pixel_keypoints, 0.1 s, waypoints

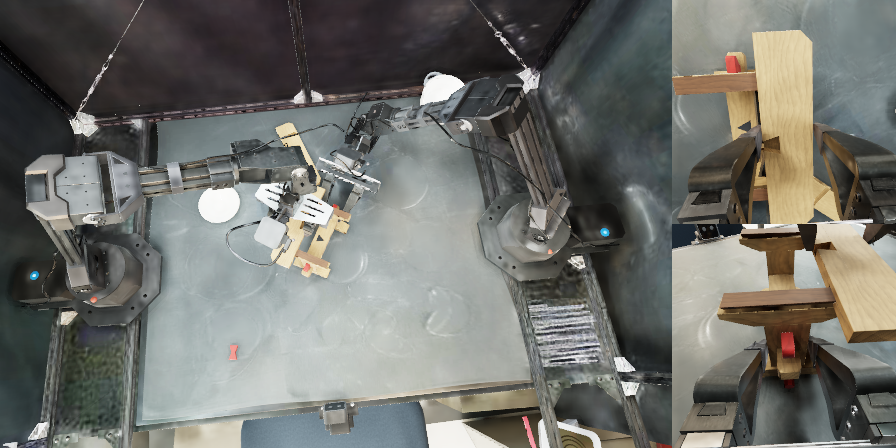R -8 -24 927, -38 92 3, -91 -39 13, 34. L -86 7 858, -9 51 85, -92 -37 12, 45. Camera 923, -2 -31 -95

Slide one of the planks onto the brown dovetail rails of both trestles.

R518412500500487502493482498 L466458499460503496469509502
